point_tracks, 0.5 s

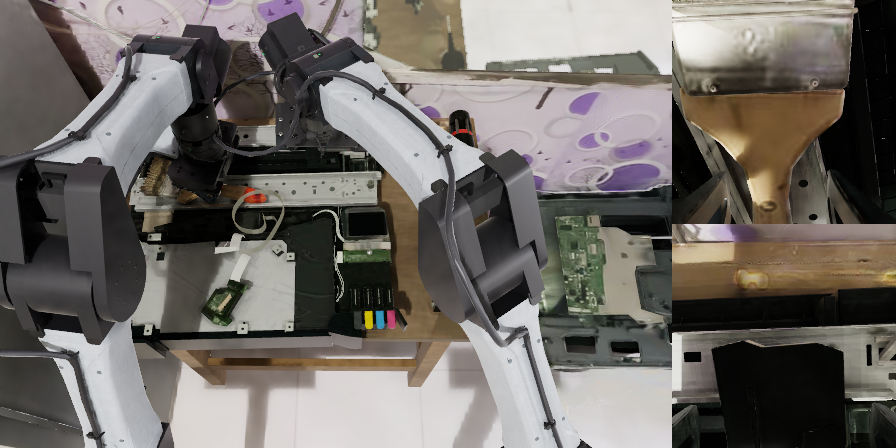R -19 -130 778, 0 8 100, 100 0 0, 83. L -181 -61 758, -5 44 90, 22 -87 44, 49. Camera 732, -2 -47 -88
0: (320.9, 115.5, 0.658)
1: (289.5, 138.5, 0.778)
2: (357.2, 138.8, 0.778)
10: (198.3, 134.3, 0.650)
11: (221.5, 163.9, 0.773)
12: (206.3, 202.5, 0.742)

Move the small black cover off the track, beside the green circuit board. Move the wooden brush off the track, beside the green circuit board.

0: (321.5, 119.5, 0.663)
1: (289.9, 143.6, 0.782)
2: (356.9, 143.5, 0.783)
10: (198.5, 135.7, 0.652)
11: (221.6, 167.0, 0.773)
12: (206.4, 204.7, 0.742)
